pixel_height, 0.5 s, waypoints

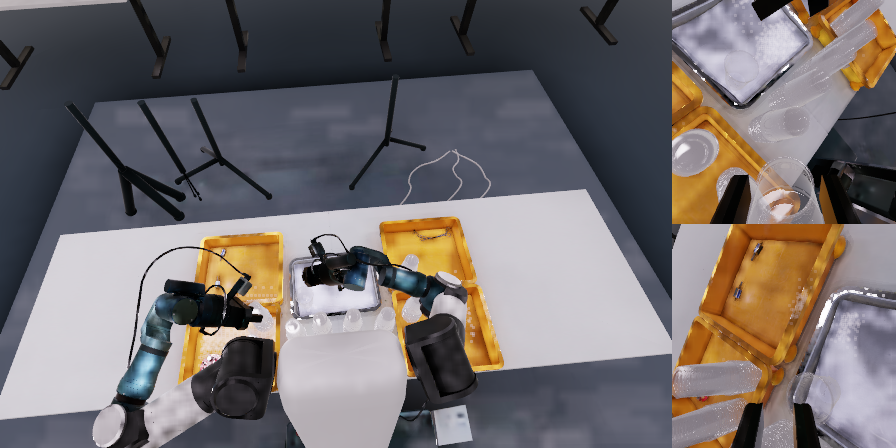R -120 1114 472, -66 72 20, 72 54 45, 20. L -272 1031 317, 64 75 16, 67 -44 -59, 46. Camera 1334, -2 85 52, 100 2 0

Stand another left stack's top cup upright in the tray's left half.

R310274228477507545501 L259299303475453455497
